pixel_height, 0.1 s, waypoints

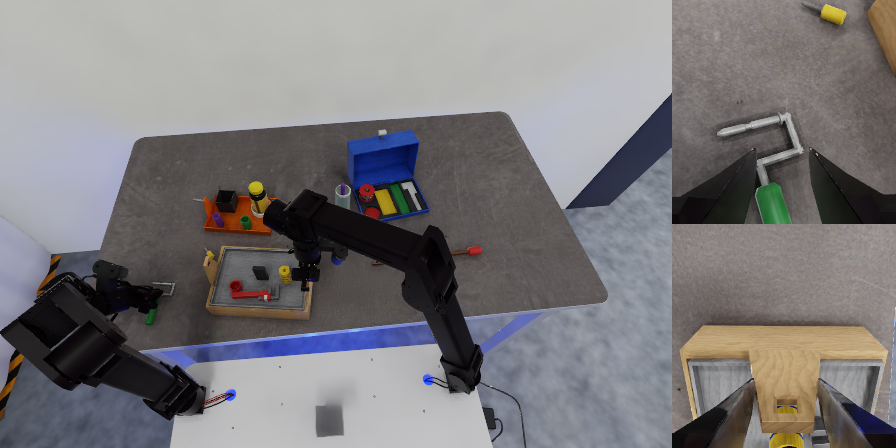R -73 767 374, -4 100 -1, -5 -1 -100, 41. L -466 834 346, 33 77 54, 93 -18 -32, 33. Camera 881, 0 83 55, 100 1 0

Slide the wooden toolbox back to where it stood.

R325263113501503496459 L154289053472493509501
